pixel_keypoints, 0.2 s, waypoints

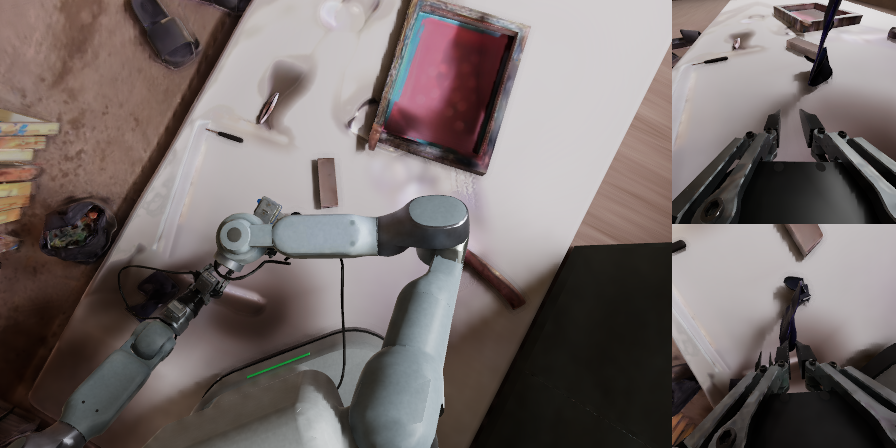R -173 47 1124, -1 8 100, 85 52 -4, 11. L -284 97 1248, 52 -63 57, 78 62 -3, 25. Camera 1321, 0 -7 -100

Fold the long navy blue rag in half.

R434536450438533455444540456 L369598500404559500393546500
